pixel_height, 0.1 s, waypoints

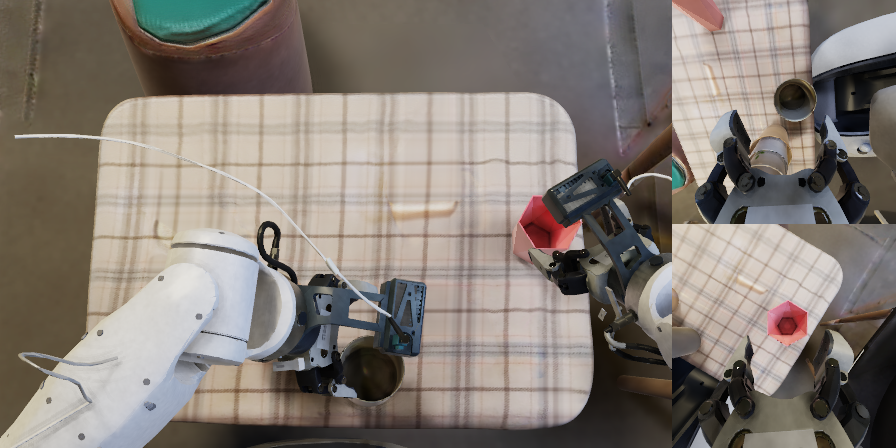R 253 915 240, -33 76 56, 86 0 51, 85. L 21 901 120, 52 85 -4, -10 1 -99, 100. Camera 1042, 0 96 27, 100 0 0

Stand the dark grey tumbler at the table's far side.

R579243141500500499501 L348353143501524507499
